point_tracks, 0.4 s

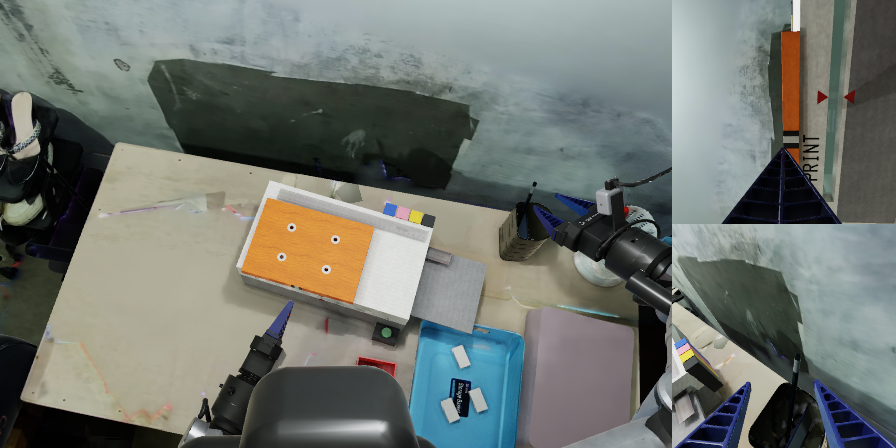R 408 -41 1110, -55 -55 62, 83 -40 38, 60. L -85 155 1090, 47 -82 32, -1 35 94, 0. Camera 1221, 2 -36 -93
0: (601.3, 238.5, 1.035)
1: (534.3, 211.0, 1.095)
2: (563.1, 194.9, 1.125)
10: (258.1, 363.5, 1.052)
11: (291.1, 307.3, 1.099)
12: (290.4, 304.9, 1.080)

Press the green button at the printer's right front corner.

0: (612.7, 242.2, 1.016)
1: (543.9, 213.9, 1.076)
2: (573.2, 197.4, 1.106)
10: (258.1, 363.5, 1.052)
11: (291.1, 307.2, 1.099)
12: (290.4, 304.9, 1.080)
